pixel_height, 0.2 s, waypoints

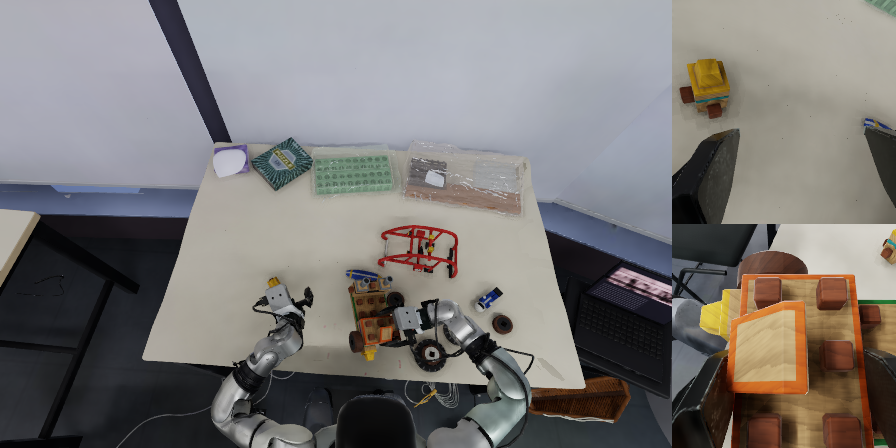R 108 893 183, -87 48 -13, -16 -3 99, 63. L -109 899 277, 2 60 80, 90 -36 25, 70. Camera 1021, 0 88 48, 100 0 0

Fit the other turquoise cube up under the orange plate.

R381330128500500500486 L281286112474476512501
